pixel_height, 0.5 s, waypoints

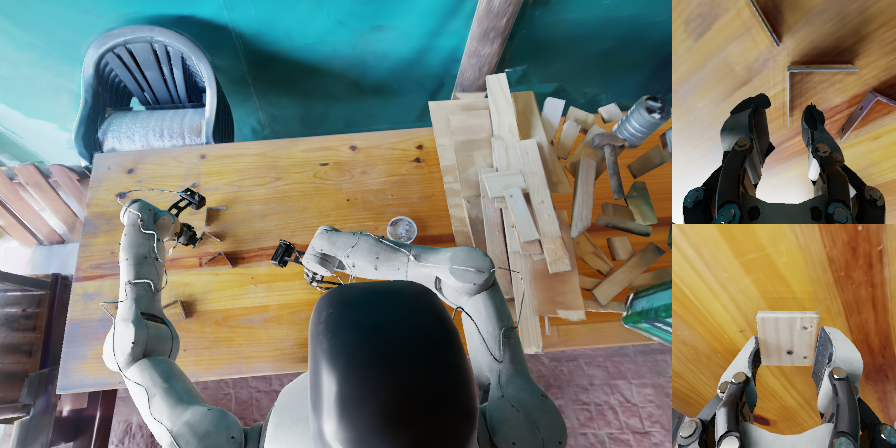R -75 1141 320, -16 98 6, 39 0 92, 49. L -444 1142 428, 10 98 18, 87 0 -49, 27. Camera 1180, -1 92 38, 100 2 0

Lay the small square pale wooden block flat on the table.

R317274022500500500457 L195240024500500500499
